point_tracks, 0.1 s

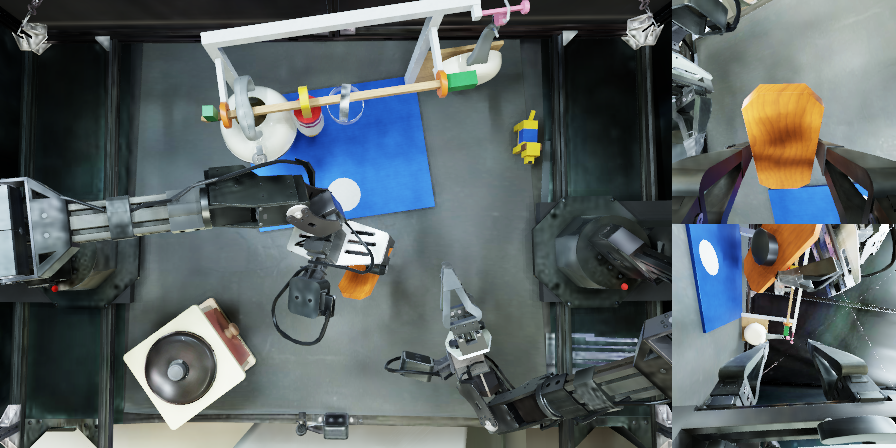R 166 71 668, -36 -93 7, -16 -1 -99, 56. L 46 65 701, 41 47 78, -86 -9 50, 51. Camera 870, -1 -6 -100
0: (478.2, 348.9, 0.660)
1: (445.7, 269.8, 0.706)
2: (450.2, 274.6, 0.631)
10: (333.7, 230.3, 0.607)
11: (345.4, 262.7, 0.719)
12: (386.5, 268.9, 0.683)

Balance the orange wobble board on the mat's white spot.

0: (481.5, 329.4, 0.657)
1: (454.0, 251.7, 0.713)
2: (464.0, 247.5, 0.637)
10: (330.5, 224.5, 0.626)
11: (342.2, 244.5, 0.744)
12: (374.7, 254.6, 0.717)
